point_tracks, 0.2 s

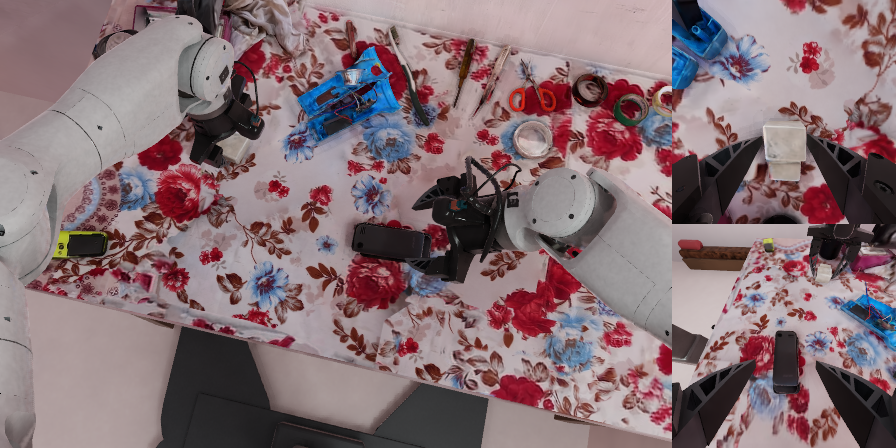R 120 15 934, -64 11 77, 16 -95 26, 75. L -171 -129 1053, 6 29 96, -41 88 -24, 67. Camera 997, 0 -26 -97
0: (487.8, 226.0, 0.842)
1: (415.4, 266.8, 0.921)
2: (423.7, 203.2, 0.946)
10: (212.5, 110.1, 0.938)
11: (218.3, 167.1, 1.042)
12: (242.4, 121.4, 1.063)

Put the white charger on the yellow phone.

0: (487.7, 225.9, 0.842)
1: (415.4, 267.2, 0.921)
2: (423.7, 202.9, 0.946)
10: (212.6, 110.2, 0.938)
11: (223.2, 158.0, 1.047)
12: (237.8, 130.4, 1.059)
